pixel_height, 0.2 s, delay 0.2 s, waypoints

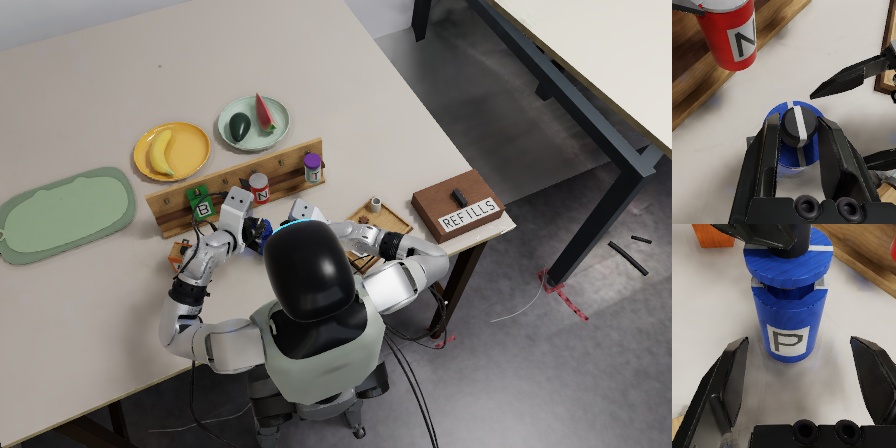R -123 1051 632, -90 38 21, 23 1 97, 63. L -165 993 633, 41 57 71, 86 1 -50, 22. Camera 1104, 0 84 54, 100 -1 0

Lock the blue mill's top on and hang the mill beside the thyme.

R279238053500499500501 L259223112500500500478
